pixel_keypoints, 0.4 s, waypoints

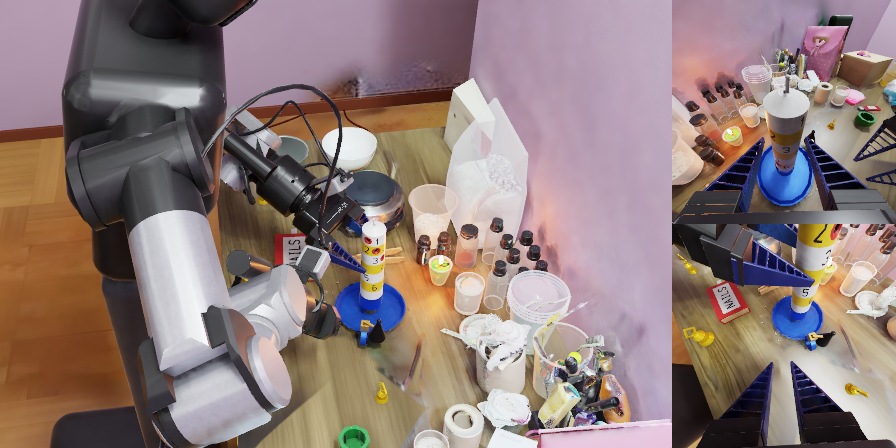R -27 160 1348, 28 13 95, 91 28 -30, 26. L 60 57 1386, 78 61 -15, -55 55 -62, 61. Camera 1110, 0 -74 -67

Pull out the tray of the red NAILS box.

R461635509468630509496642509 L464454521502537519528503525
